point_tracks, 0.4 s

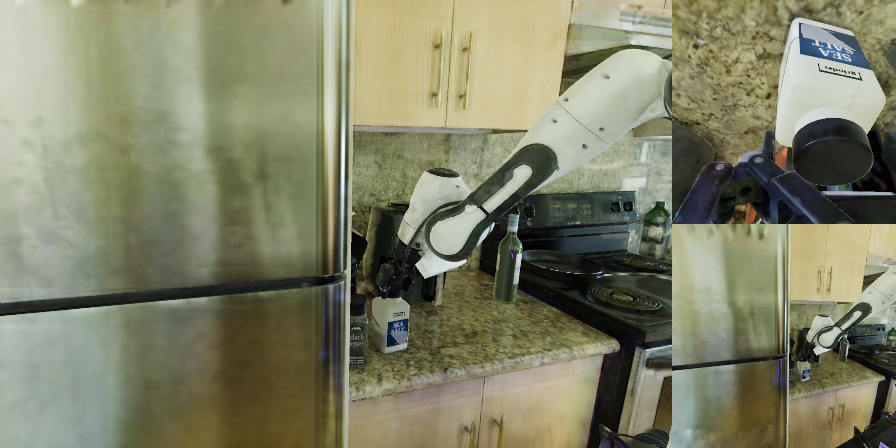R 152 179 879, -20 85 49, -82 13 -56, 78. Camera 513, 0 -98 -21
0: (408.4, 255.6, 0.821)
1: (407.4, 288.2, 0.907)
2: (380.2, 297.2, 0.852)

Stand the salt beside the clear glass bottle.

0: (405.6, 255.9, 0.828)
1: (397.7, 289.9, 0.902)
2: (384.1, 294.3, 0.874)
